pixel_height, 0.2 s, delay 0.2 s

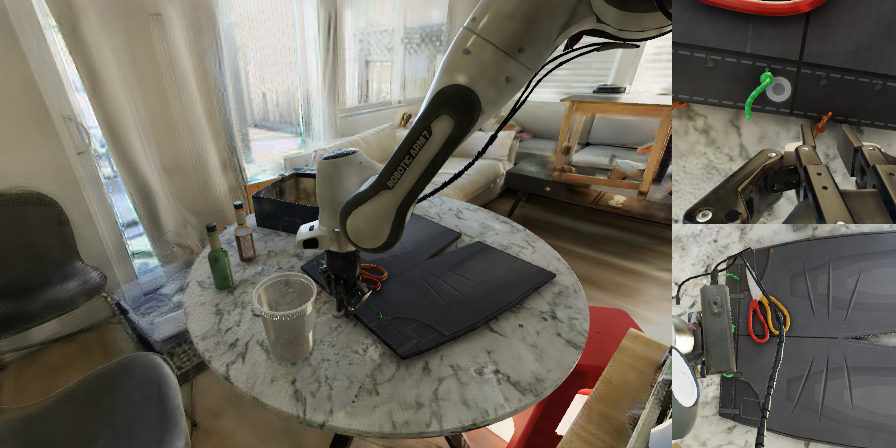R 3 489 552, 1 100 0, 69 -1 -72, 24. Camera 515, -1 45 89, 100 3 0

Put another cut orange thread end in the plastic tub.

R341313012501501500501
